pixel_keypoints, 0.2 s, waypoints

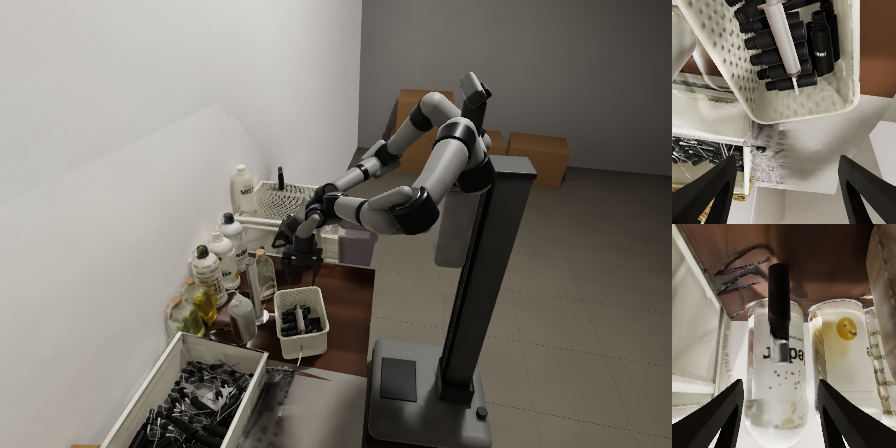R -207 61 1412, -70 54 47, -13 55 -82, 46. L -96 157 1118, -9 97 25, 99 10 -5, 64. Camera 982, 0 -83 -56

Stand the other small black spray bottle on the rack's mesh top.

R459501507440518509435538503 L467523500481587500448582500
